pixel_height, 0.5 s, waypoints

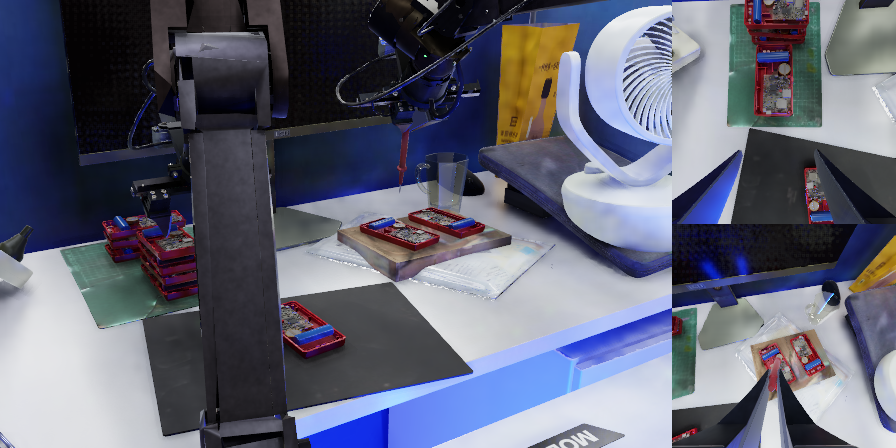R 101 213 976, -13 70 70, 97 -4 23, 9. L -176 303 817, -25 88 40, 86 2 50, 80. Camera 427, 0 35 94, 100 1 0

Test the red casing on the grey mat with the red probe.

R452087240516536506491 L319293078514493508505
